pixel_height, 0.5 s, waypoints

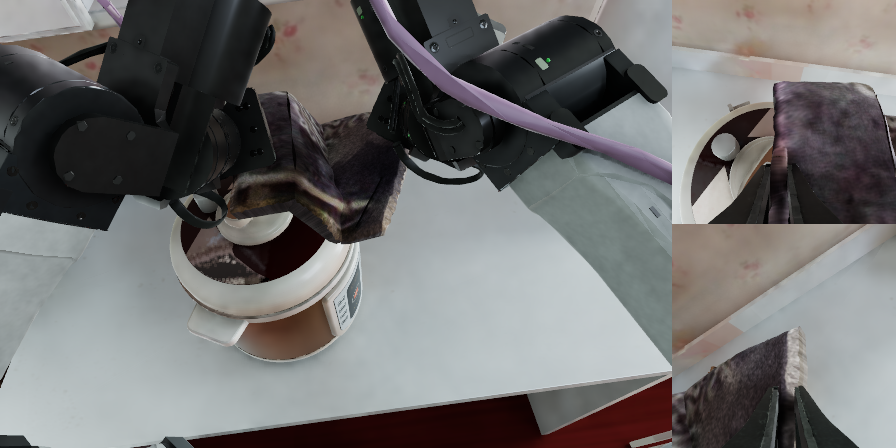R 67 303 359, 4 63 77, 89 34 -32, 9. L -139 278 318, -13 63 77, 98 -6 21, 9. Camera 691, -7 81 58, 100 9 0

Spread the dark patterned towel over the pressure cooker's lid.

R359124384497506497491 L160138420500504499491
